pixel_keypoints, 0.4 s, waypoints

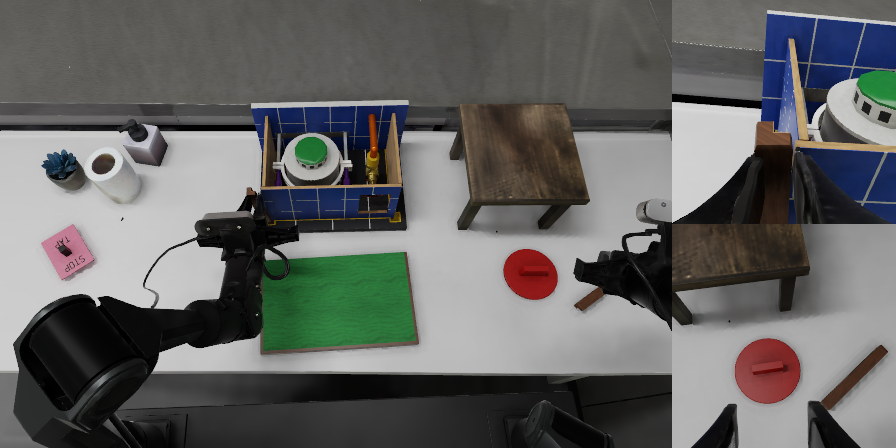R 360 47 601, 9 -21 97, 99 14 -6, 29. L -140 -36 796, -1 -77 64, 100 -6 -6, 15. Camera 849, 0 -42 -91

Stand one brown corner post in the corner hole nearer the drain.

R839605500759552501803561501 L414553509427466509416467508
